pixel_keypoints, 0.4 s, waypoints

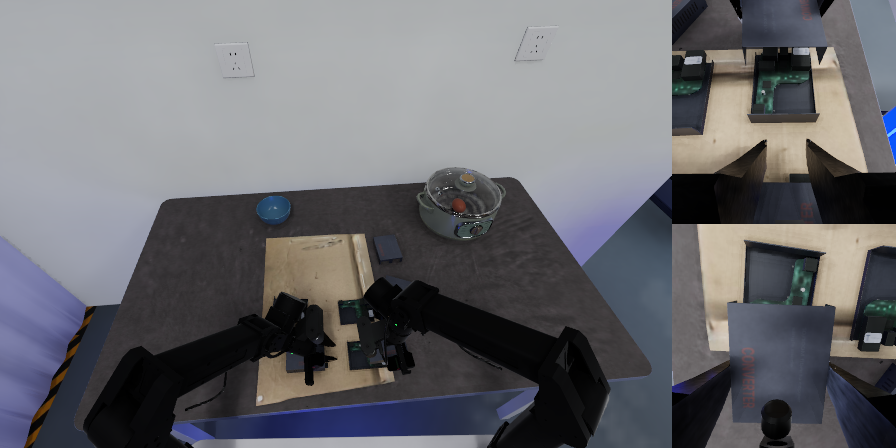R 127 290 773, -7 60 80, -16 -79 59, 74. L -11 315 780, 70 44 56, 7 74 -67, 31. Camera 837, -1 -67 -74

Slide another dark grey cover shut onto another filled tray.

R561660498551699517547665486 L458673500496704503495677497
